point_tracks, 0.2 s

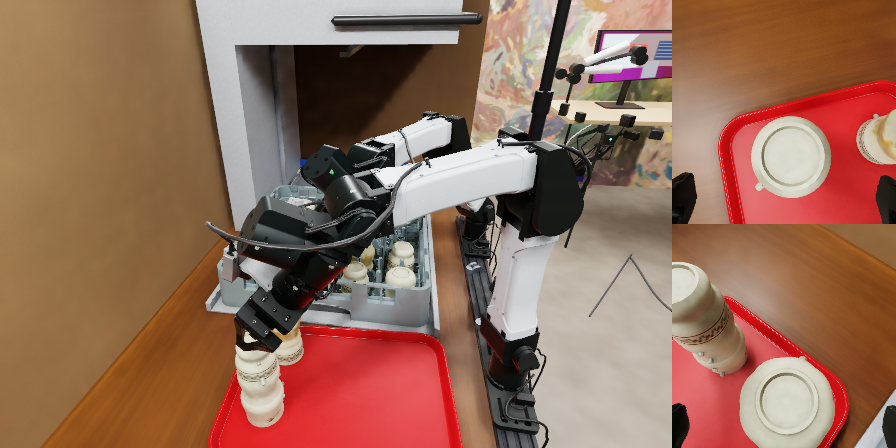R -87 78 693, -62 78 -3, -54 -41 74, 93. L -111 145 560, -56 61 56, 35 -44 83, 87. Camera 624, -2 -87 -49
0: (329.3, 215.5, 0.696)
1: (303.2, 282.8, 0.652)
2: (275.5, 252.5, 0.735)
10: (302.3, 279.3, 0.492)
11: (278.2, 300.4, 0.604)
12: (240.7, 347.9, 0.515)

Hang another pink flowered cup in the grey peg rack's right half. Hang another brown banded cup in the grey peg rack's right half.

0: (327.3, 221.4, 0.700)
1: (301.8, 289.0, 0.656)
2: (274.3, 258.1, 0.740)
10: (297.4, 286.1, 0.499)
11: (276.5, 306.1, 0.612)
12: (239.3, 354.5, 0.524)
